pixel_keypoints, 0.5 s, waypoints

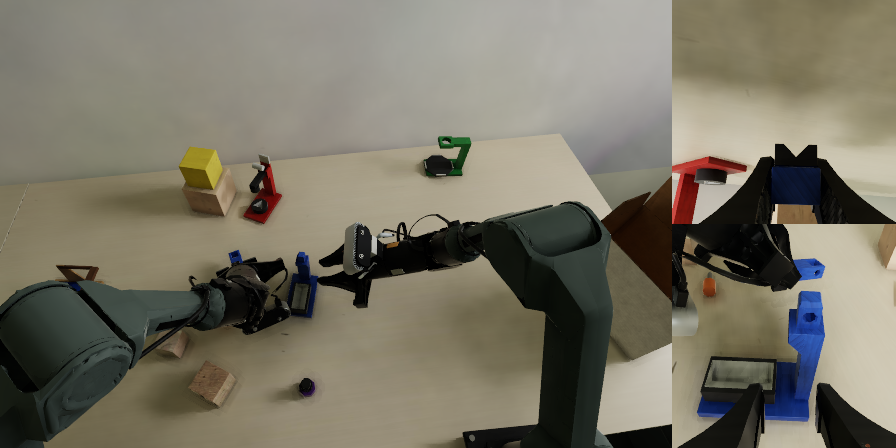R -20 91 737, -87 21 44, 7 -83 56, 33. L -189 94 760, -27 -8 96, -91 35 -23, 22. Camera 723, 0 -57 -82

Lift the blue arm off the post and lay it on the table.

R547555500489592498491551502 L408600527399583525412575521
